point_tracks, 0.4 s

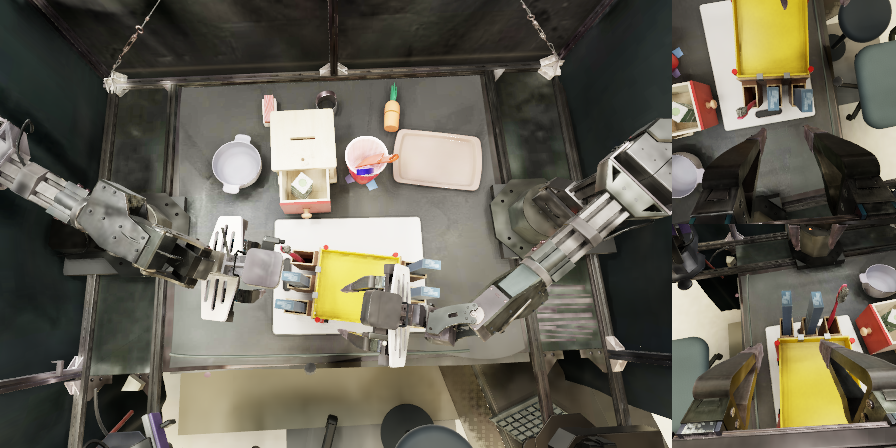R 16 146 646, -81 6 58, 10 -96 25, 60. L -125 89 644, 43 27 86, -9 96 -26, 38. Camera 925, 0 -25 -97
0: (412.0, 316.2, 0.577)
1: (343.4, 335.2, 0.636)
2: (348.0, 287.0, 0.656)
10: (210.8, 263.7, 0.541)
11: (259.2, 294.4, 0.637)
12: (264.2, 259.9, 0.652)

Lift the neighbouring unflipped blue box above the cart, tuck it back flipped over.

0: (367.5, 312.2, 0.625)
1: (307.8, 330.0, 0.685)
2: (313.0, 285.7, 0.704)
10: (125.6, 274.4, 0.485)
11: (208.0, 309.0, 0.558)
12: (216.1, 269.2, 0.572)
